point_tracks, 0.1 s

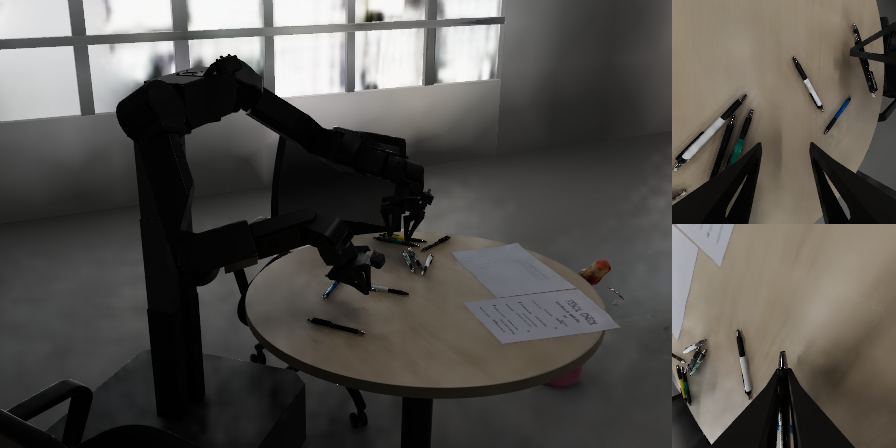R 69 151 1756, 48 76 44, -51 65 -57, 9. L 164 28 1960, -17 97 -18, -82 -24 -52, 53. Camera 797, 0 -94 -34
0: (341.1, 250.8, 1.702)
1: (368.7, 284.7, 1.764)
2: (362.7, 293.4, 1.747)
10: (405.9, 190.2, 1.981)
11: (388.0, 231.4, 1.941)
12: (409.9, 237.8, 1.979)

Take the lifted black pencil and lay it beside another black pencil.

0: (340.9, 252.8, 1.679)
1: (367.5, 290.7, 1.733)
2: (362.5, 297.4, 1.718)
10: (410.2, 190.5, 2.000)
11: (393.3, 232.9, 1.968)
12: (416.1, 237.4, 2.005)
